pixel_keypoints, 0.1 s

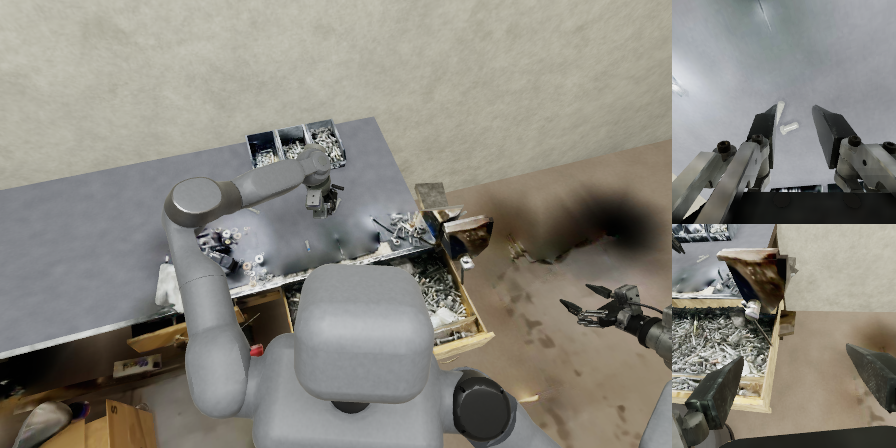R 601 174 1021, -38 -30 87, 89 -38 26, 88. L -29 -49 1340, 12 35 93, -99 -2 14, 31. Camera 1181, 2 -52 -85

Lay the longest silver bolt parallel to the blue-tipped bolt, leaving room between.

L488453505485473506502475505
